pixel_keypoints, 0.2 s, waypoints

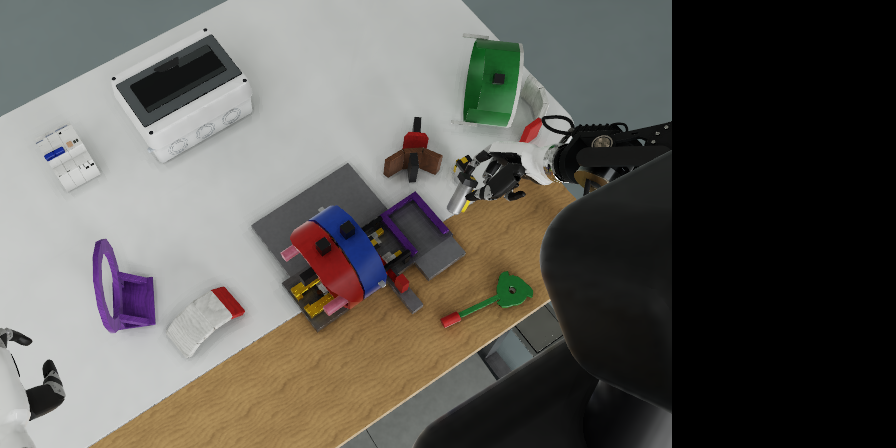R 200 -51 1203, -96 26 6, -15 -71 69, 22, tips -111 116 151, -124 163 166, -106 114 121, -122 112 104, -143 110 95. L -343 149 903, 30 -40 86, -66 -74 -11, 27, tips 48 113 187, 51 175 197, 52 125 145, 71 130 131, 93 133 126. Camera 1173, 0 -42 -91

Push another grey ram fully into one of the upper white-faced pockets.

R659454505584452494582444485t500500500 L136789501188668500220716500t500502500i500498500
